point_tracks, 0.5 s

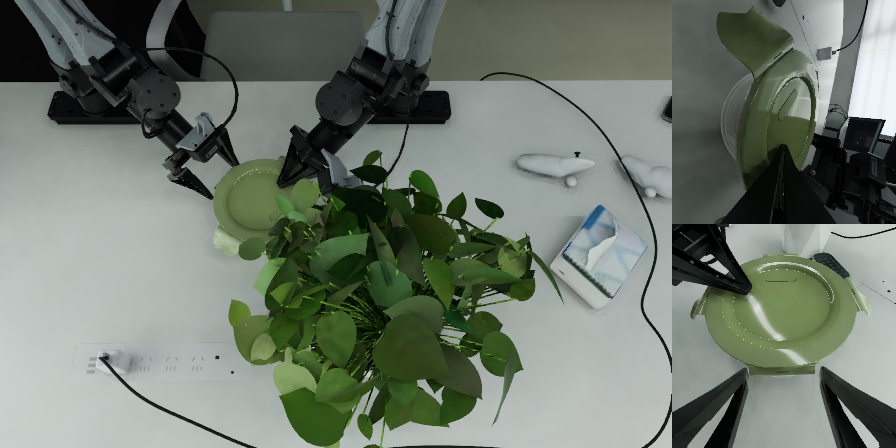R -207 -83 910, 64 68 36, -56 73 -38, 74. L -90 -76 883, -70 66 27, -50 -18 -85, 0. Camera 834, 1 -46 -89
0: (171.3, 128.6, 0.867)
1: (238.1, 160.3, 0.928)
2: (204.2, 196.7, 0.892)
10: (332.8, 132.7, 0.850)
11: (281.5, 179.5, 0.875)
12: (288.2, 182.4, 0.891)

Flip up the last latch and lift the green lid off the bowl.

0: (173.3, 130.3, 0.866)
1: (234.1, 167.5, 0.924)
2: (213.1, 191.1, 0.901)
10: (336.1, 134.1, 0.867)
11: (289.0, 181.1, 0.902)
12: (295.8, 182.9, 0.919)
